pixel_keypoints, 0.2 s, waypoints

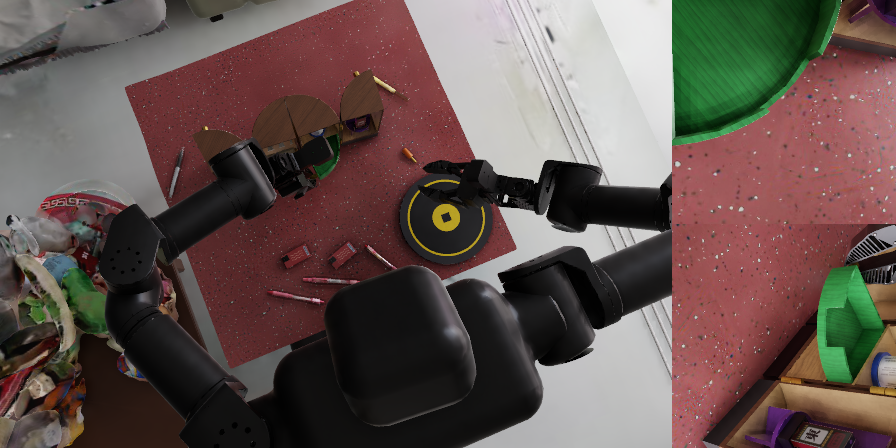R 208 -103 1230, -78 -17 60, 30 -94 13, 39. L -66 -106 1264, 32 -2 95, 41 90 -12, 10. Camera 1349, 0 -13 -99

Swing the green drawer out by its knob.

R638444500587450500593418500 L445425501468440500466428499
